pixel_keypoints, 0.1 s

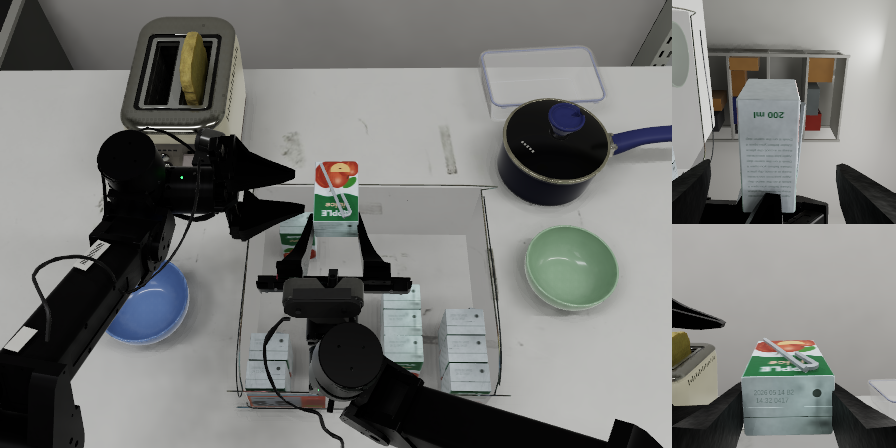R -1 -1 740, 3 -92 39, 100 1 -5, 50. L -55 -36 759, 100 2 -2, -1 -52 -85, 70. Camera 898, -1 -50 -87

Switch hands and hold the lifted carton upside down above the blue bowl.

R497647496473495493523496495 L355451500451424503457484498
